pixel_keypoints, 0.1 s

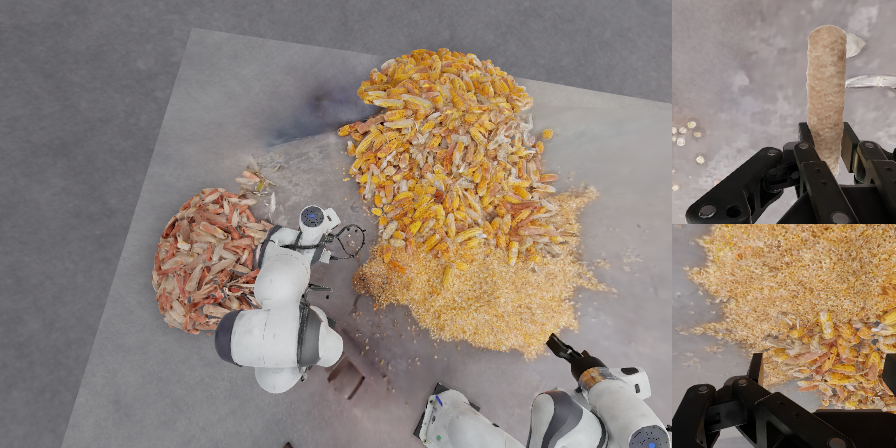R 642 335 941, 22 -19 96, -87 -48 10, 88. L -76 57 1319, -1 23 97, -97 -23 4, 25. Camera 1374, 0 -21 -98

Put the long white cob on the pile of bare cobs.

R750718500748695500710663500 L456511446457520451462521452
